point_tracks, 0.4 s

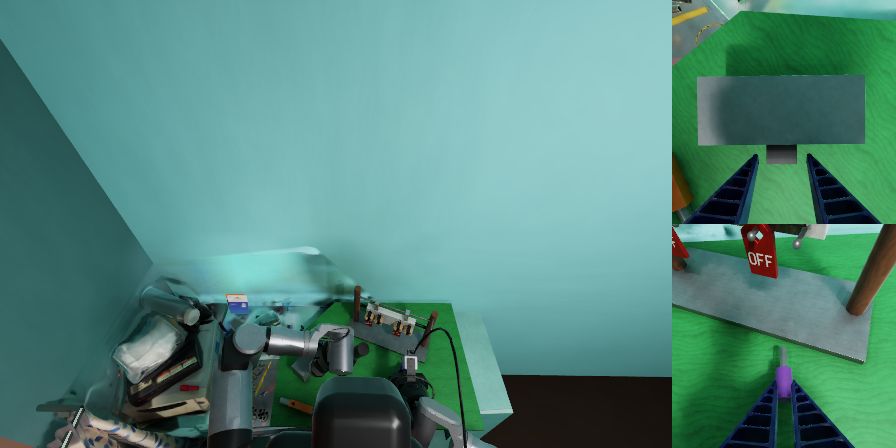R 239 507 1124, 1 -13 99, 100 1 -1, 13. L -58 487 1118, -30 47 83, 63 -56 54, 43. Camera 1267, -2 -71 -71
0: (411.3, 390.1, 1.005)
1: (399.0, 368.0, 1.125)
2: (408.5, 368.1, 1.124)
10: (329.1, 359.3, 1.018)
11: (325.4, 356.2, 1.135)
12: (313.5, 370.6, 1.101)

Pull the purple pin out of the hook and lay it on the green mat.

0: (411.0, 391.8, 1.015)
1: (401.1, 369.7, 1.134)
2: (406.7, 369.8, 1.134)
10: (328.9, 359.9, 1.024)
11: (325.0, 357.0, 1.140)
12: (313.4, 371.0, 1.107)
